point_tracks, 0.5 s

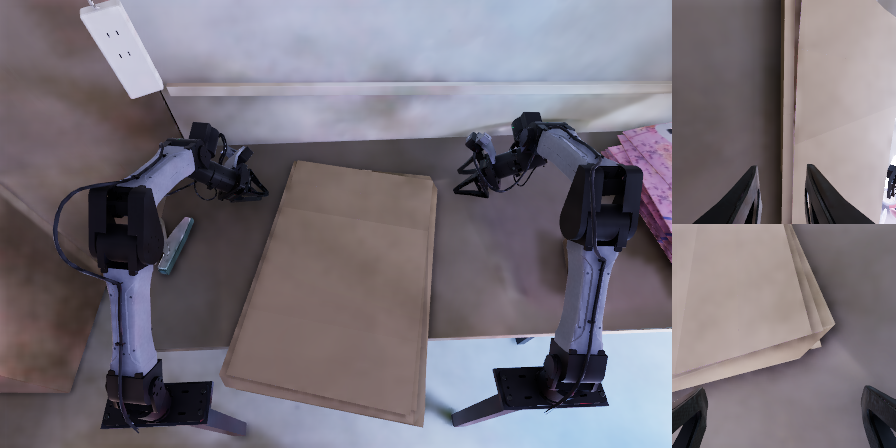R 320 -114 987, -78 25 58, 33 -62 71, 91. L -195 -77 988, 70 29 65, 71 -28 -65, 28. Camera 863, -1 -52 -85
0: (509.9, 163.5, 0.918)
1: (459.0, 191.7, 0.947)
2: (463.3, 168.4, 1.027)
10: (217.7, 176.6, 0.910)
11: (265.6, 190.8, 0.972)
12: (254.6, 197.0, 1.004)

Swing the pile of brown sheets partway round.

0: (483.6, 158.5, 0.957)
1: (437.6, 187.9, 0.971)
2: (437.5, 165.2, 1.056)
10: (231.4, 176.4, 0.933)
11: (277.9, 189.3, 0.993)
12: (267.3, 195.3, 1.025)
